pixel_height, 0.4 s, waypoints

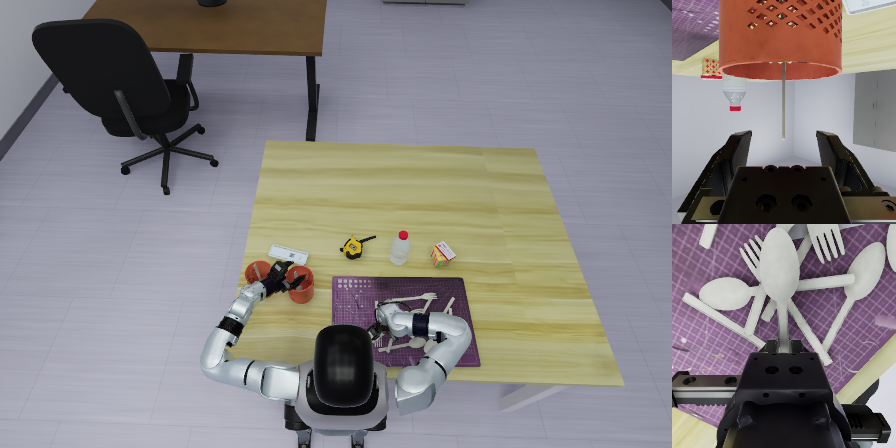R 171 1146 401, 6 100 5, 56 1 -83, 10. L -105 1024 542, 69 32 65, -69 1 73, 55. Camera 1184, 1 82 57, 100 -1 0

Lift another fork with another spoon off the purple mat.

R410304047497540505490 L297270160500500500501
